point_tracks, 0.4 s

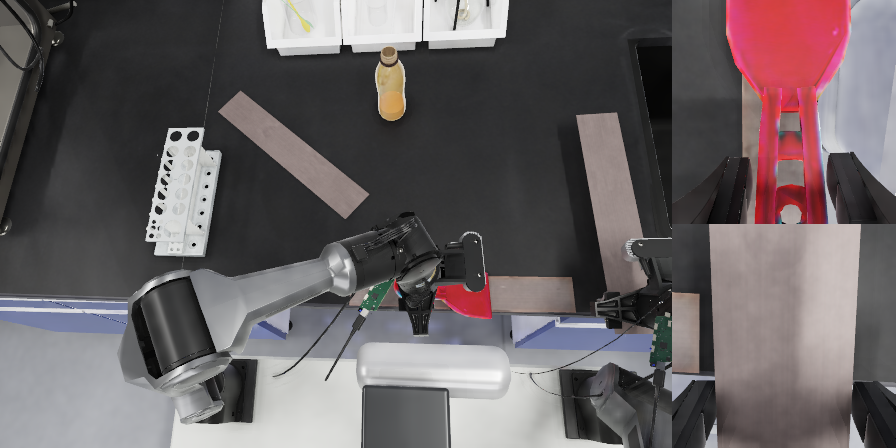R 437 118 724, 13 12 99, 99 -7 -12, 64. L 130 96 757, 23 32 92, -1 94 -33, 35. Camera 834, -14 -35 -93
0: (680.0, 309.2, 0.606)
1: (603.7, 306.3, 0.729)
2: (664.9, 303.3, 0.719)
10: (414.2, 267.5, 0.646)
11: (421.6, 304.3, 0.748)
12: (419.8, 268.9, 0.766)

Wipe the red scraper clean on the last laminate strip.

0: (680.0, 309.2, 0.606)
1: (618.1, 305.6, 0.726)
2: (650.2, 304.0, 0.721)
10: (381.3, 266.2, 0.662)
11: (388.7, 292.2, 0.769)
12: (388.4, 279.7, 0.776)
